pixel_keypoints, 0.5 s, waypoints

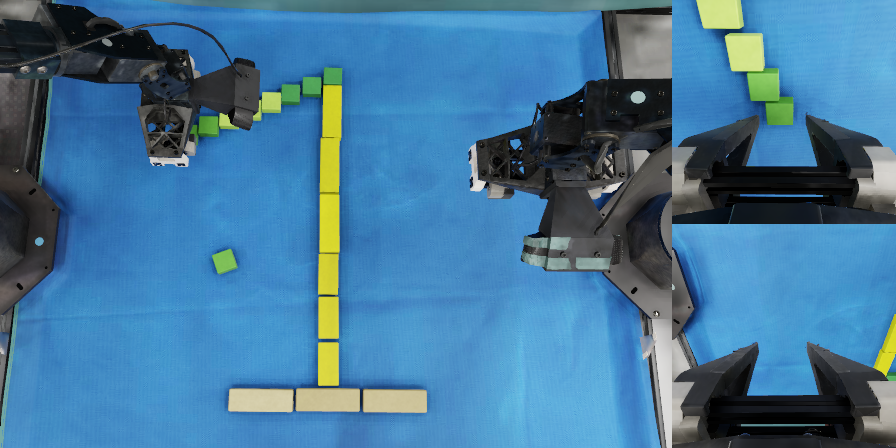R 215 -44 670, -1 23 97, -100 -1 -1, 47. L -219 -133 822, -4 24 97, 0 97 -24, 47. Camera 801, 2 -23 -97

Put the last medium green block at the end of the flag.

R723390500714445500653444500 L354471377381548395367471396
